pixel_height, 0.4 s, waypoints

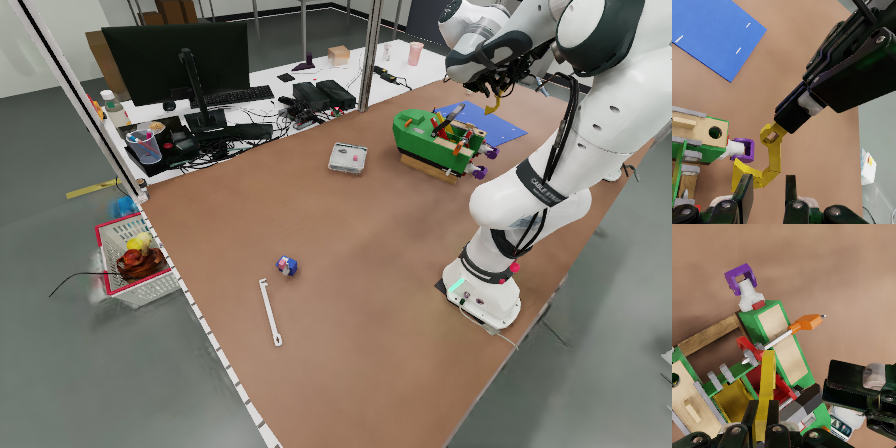R 626 392 1055, -43 88 -23, -76 -48 -43, 10. L 568 395 1010, 73 64 22, 65 -57 -50, 26. Camera 752, 5 74 67, 100 -7 0

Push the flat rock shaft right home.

R502093340505496497490 L481102336504497504474
